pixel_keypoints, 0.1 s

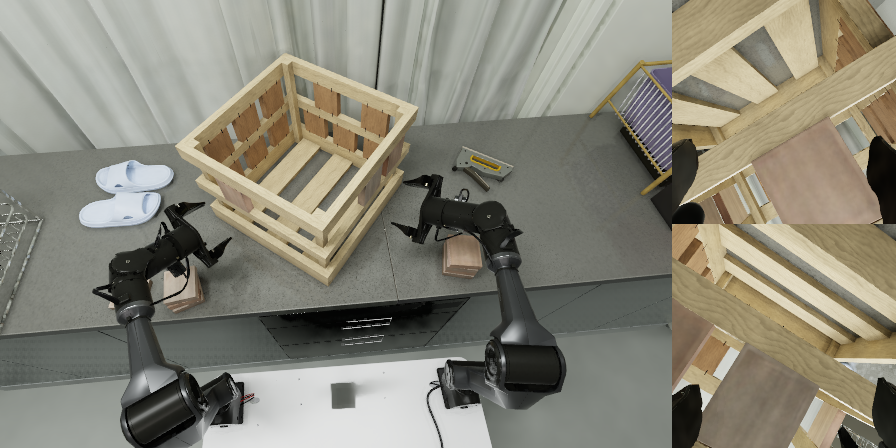R 155 -46 821, -65 -21 73, -28 96 2, 90. L -283 -2 813, 41 -41 81, -58 -81 -12, 90. Camera 882, -2 -51 -86

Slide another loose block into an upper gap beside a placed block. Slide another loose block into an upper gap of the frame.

R625498496585455503585518527 L330552498359486502373556523
